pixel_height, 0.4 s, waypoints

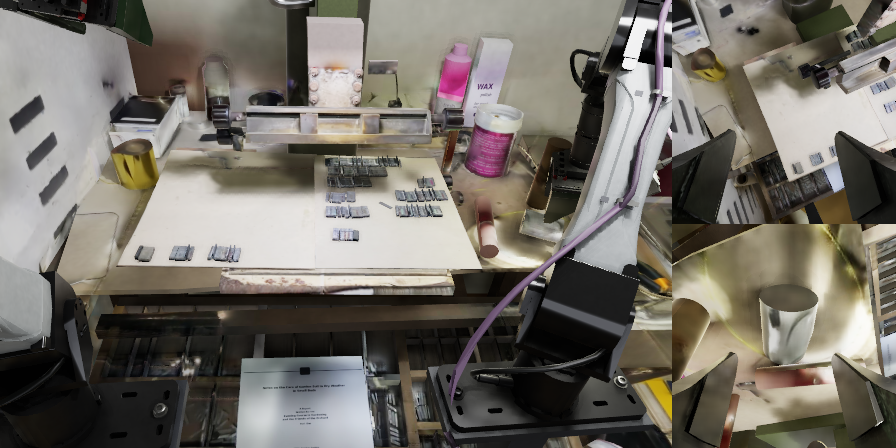R 412 469 688, 12 99 -2, -35 3 -94, 83. L -237 157 535, 31 51 80, 93 -1 -36, 87. Camera 544, 3 61 79, 100 -5 0

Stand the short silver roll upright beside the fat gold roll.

R556207070497503500499 L112022389502502500500
